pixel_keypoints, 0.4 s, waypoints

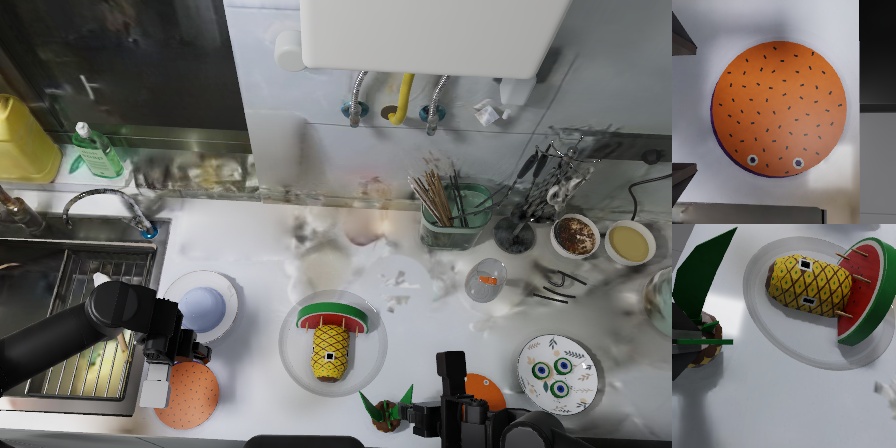R 138 370 1118, -47 12 88, 88 7 46, 3. L -317 278 1170, -3 45 89, -100 -6 0, 80. Camera 1252, 2 -45 -89

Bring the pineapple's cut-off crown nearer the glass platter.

R606803505564787505571786503 L336675500324696500375700500
